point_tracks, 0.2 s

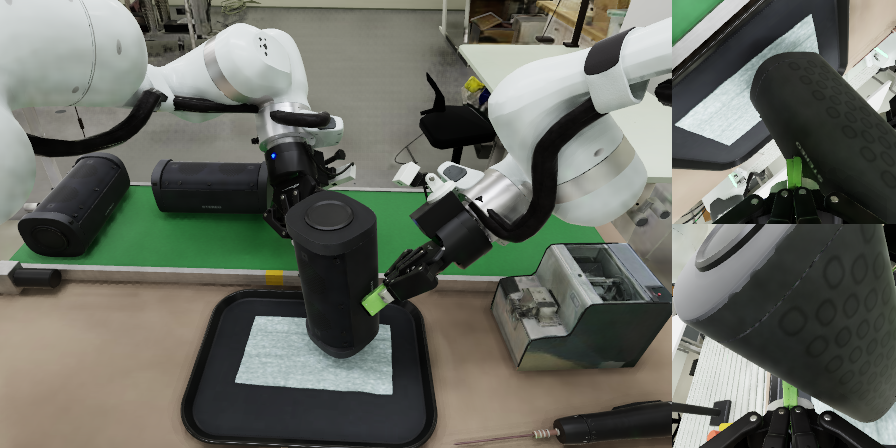R 49 103 573, -78 63 8, 1 -12 99, 0. L -43 45 642, 18 96 -20, 80 -26 -55, 0. Camera 576, 1 -79 -62
0: (446.9, 245.5, 0.563)
1: (374.0, 305.3, 0.563)
2: (372.8, 300.7, 0.582)
10: (293.3, 177.2, 0.666)
11: (311.6, 253.4, 0.636)
12: (301.1, 256.4, 0.647)

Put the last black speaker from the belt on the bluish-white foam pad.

0: (433.6, 260.0, 0.570)
1: (355.5, 311.3, 0.562)
2: (354.7, 307.5, 0.582)
10: (295.5, 191.8, 0.663)
11: (308.3, 268.7, 0.623)
12: (297.0, 271.5, 0.633)
